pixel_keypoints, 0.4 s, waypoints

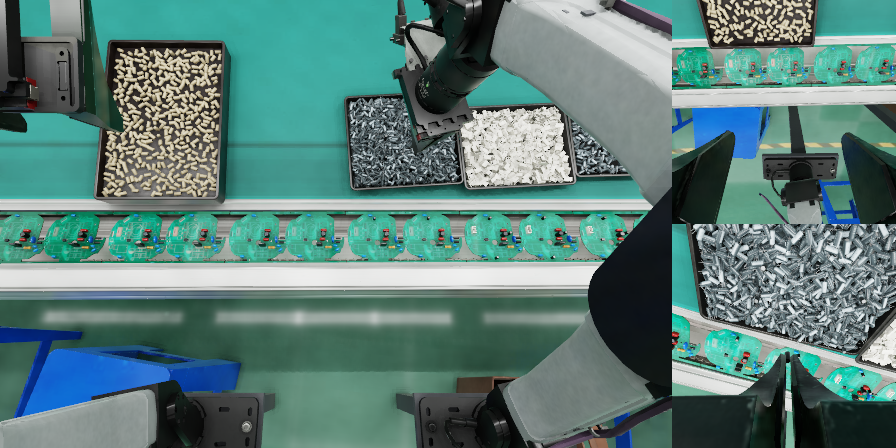R 124 -123 534, -15 10 98, 95 -27 17, 4. L -245 -97 316, 1 -6 100, 100 1 -1, 87. Camera 558, 0 -41 -91

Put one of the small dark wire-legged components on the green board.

R618432480564454477575451480 L101259499
